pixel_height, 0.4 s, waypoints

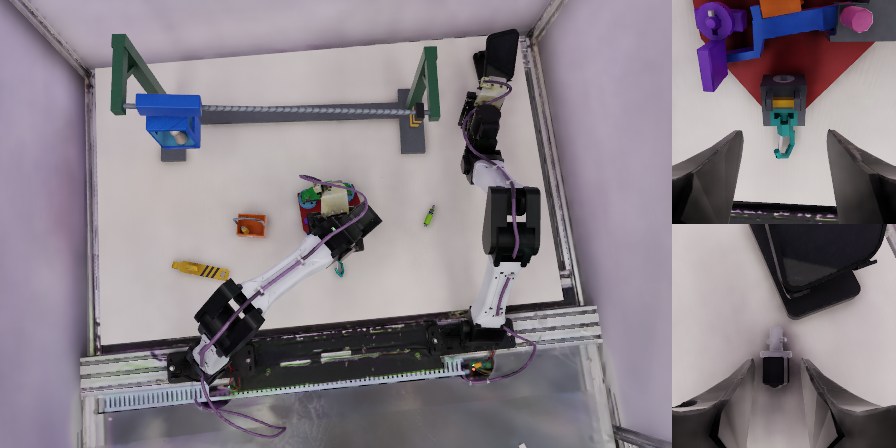R 366 1363 563, 19 44 88, 98 -3 -19, 36. L 9 1312 208, -6 94 34, 99 0 17, 61. Camera 1391, 1 98 19, 100 -1 0

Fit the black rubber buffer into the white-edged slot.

R476108019498501503499 L336242079500500500501
